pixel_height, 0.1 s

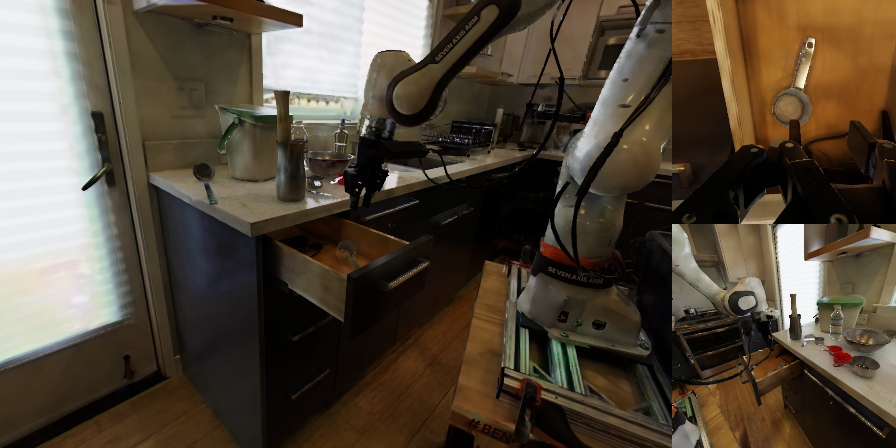R 76 237 787, -10 99 7, -74 -3 -67, 37. Camera 267, 2 35 94, 100 -6 0

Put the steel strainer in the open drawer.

R357186068497476494499
